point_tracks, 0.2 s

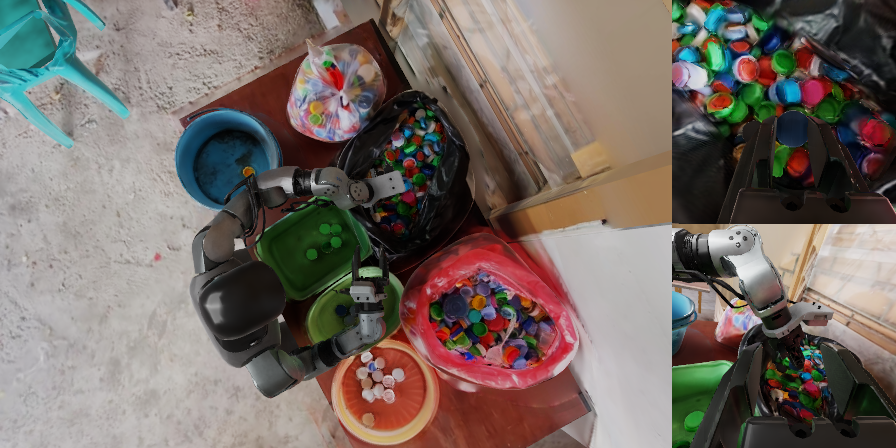R 74 57 1227, -3 -100 1, 96 -3 -27, 46. L 131 -83 1340, 62 -12 77, 26 96 -7, 23. Camera 1454, 0 -7 -100
0: (371.3, 304.7, 1.226)
1: (355.3, 250.1, 1.236)
2: (384.8, 249.7, 1.219)
10: (361.1, 193.0, 1.248)
11: (393.0, 198.1, 1.339)
12: (388.2, 180.7, 1.342)

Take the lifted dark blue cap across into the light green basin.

0: (370.7, 302.8, 1.223)
1: (353.5, 248.4, 1.232)
2: (382.8, 247.4, 1.214)
10: (360.2, 193.1, 1.249)
11: (390.9, 193.7, 1.342)
12: (388.7, 185.6, 1.343)
